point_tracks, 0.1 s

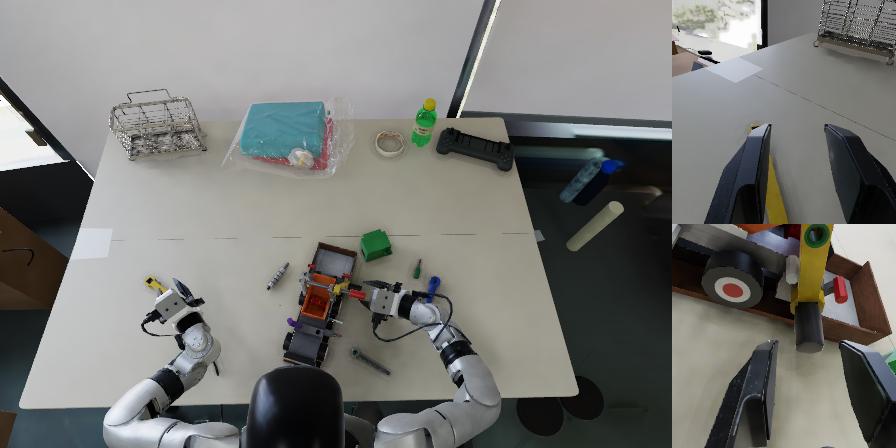R 68 158 991, -77 -19 61, 26 -97 3, 37. L -371 140 945, -61 -61 51, 78 -58 24, 33. Camera 995, 1 -48 -88
0: (410.7, 307.7, 0.918)
1: (362.1, 303.9, 0.990)
2: (368.4, 280.0, 0.991)
10: (192.2, 327.1, 0.885)
11: (179.0, 279.9, 0.952)
12: (157.9, 294.7, 0.939)

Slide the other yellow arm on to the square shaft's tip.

0: (410.7, 307.8, 0.918)
1: (362.0, 304.2, 0.990)
2: (368.4, 279.8, 0.992)
10: (190.2, 316.9, 0.892)
11: (177.0, 283.3, 0.982)
12: (158.4, 300.8, 0.965)
